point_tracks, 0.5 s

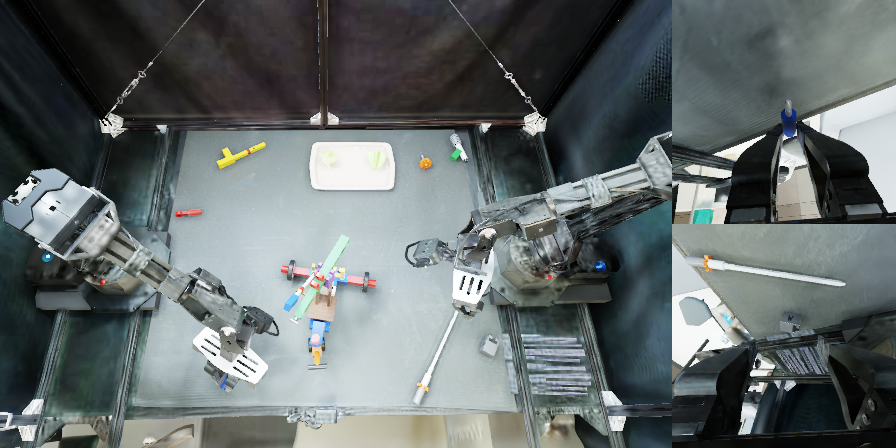R 271 159 842, 11 72 69, 43 -66 62, 55. L -229 331 868, -20 72 66, 87 45 -23, 12. Camera 974, 2 -41 -91
0: (479.3, 264.8, 0.759)
1: (467.2, 318.6, 0.819)
2: (475.7, 289.6, 0.865)
10: (226.4, 354.1, 0.789)
11: (231.0, 388.5, 0.864)
12: (218.7, 380.3, 0.871)

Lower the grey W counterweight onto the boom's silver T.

0: (484.3, 284.0, 0.773)
1: (472.6, 330.9, 0.844)
2: (483.0, 300.5, 0.883)
10: (232.2, 351.0, 0.798)
11: (231.6, 386.7, 0.869)
12: (223.4, 382.0, 0.873)
